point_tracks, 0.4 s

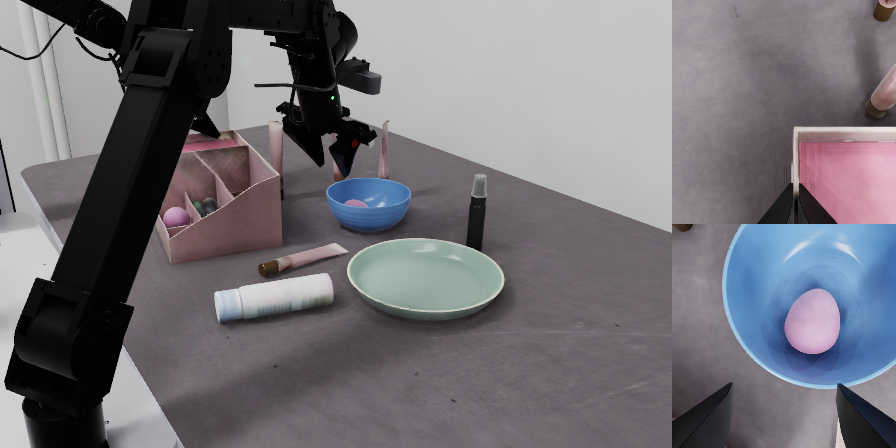R -6 -88 956, 16 72 67, 74 36 -57, 50. L -214 -159 1117, 59 60 53, 38 37 -85, 2. Camera 415, 0 -92 -40
0: (317.6, 96.3, 0.875)
1: (315.4, 158.1, 0.975)
2: (349.8, 172.5, 0.936)
10: (162.8, 83.1, 1.053)
11: (214.8, 134.4, 1.107)
12: (212.0, 131.2, 1.126)

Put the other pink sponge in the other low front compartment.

0: (335.3, 110.2, 0.883)
1: (331.8, 170.1, 0.983)
2: (364.5, 186.4, 0.941)
10: (162.9, 83.1, 1.053)
11: (214.7, 134.2, 1.108)
12: (212.2, 131.3, 1.125)
